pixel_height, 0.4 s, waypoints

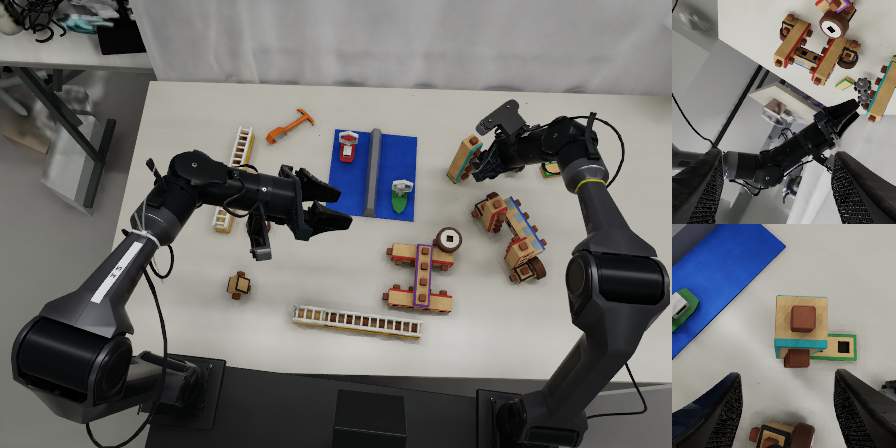R 316 798 493, -26 88 40, 79 -5 62, 52. L 12 645 303, 91 42 2, -22 45 87, 62. Camera 950, 2 92 39, 100 -2 0

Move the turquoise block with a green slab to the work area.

R482154139500506505499 L336209304500500500501
